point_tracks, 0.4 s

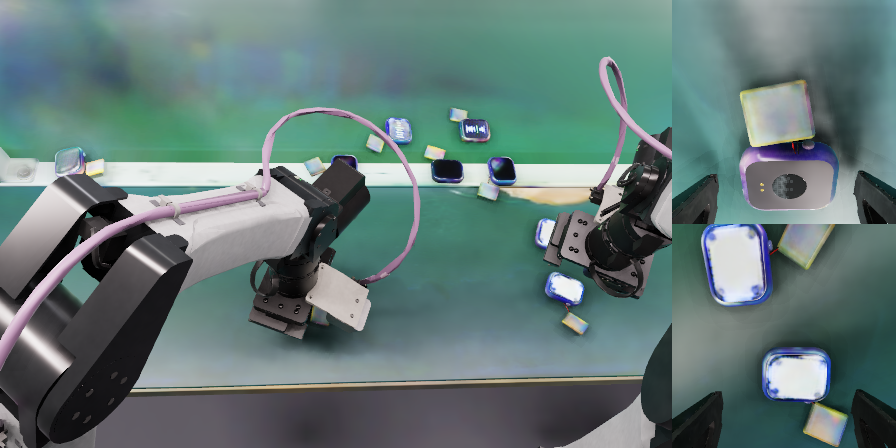R 322 58 744, -1 34 94, 91 39 -13, 67. L -56 104 738, -7 48 87, -33 82 -48, 72. Camera 715, 6 -50 -86
0: (621.9, 239.8, 0.631)
1: (546.3, 254.7, 0.749)
2: (609.8, 280.9, 0.738)
10: (294.1, 264.3, 0.634)
11: (280.4, 333.7, 0.717)
12: (305.7, 272.6, 0.760)

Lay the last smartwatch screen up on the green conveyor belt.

0: (592.7, 183.8, 0.591)
1: (487.9, 197.3, 0.686)
2: (544.0, 221.7, 0.712)
10: (293.1, 267.9, 0.640)
11: (279.7, 335.9, 0.723)
12: (305.0, 274.4, 0.767)
